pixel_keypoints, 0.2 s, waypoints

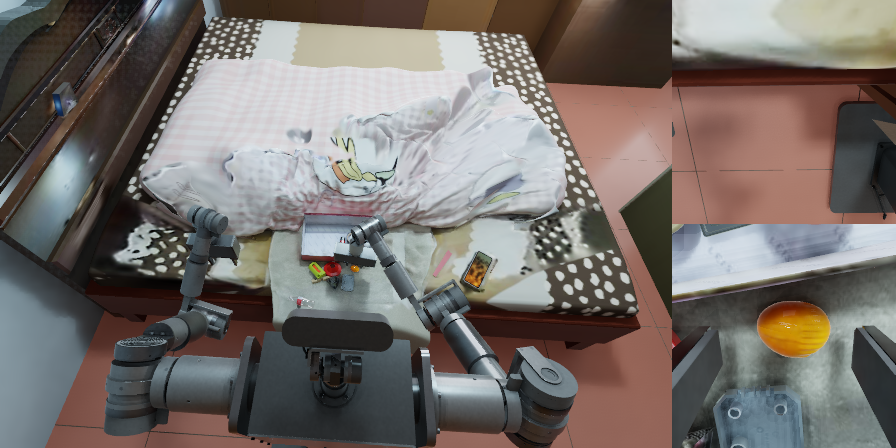R 71 157 1368, 1 41 91, 98 17 -9, 47. L -405 136 1272, 0 55 84, 100 5 -3, 80. Camera 1263, 2 -56 -83

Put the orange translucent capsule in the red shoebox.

R520547509509560507529564509 L379532500402557500375555500
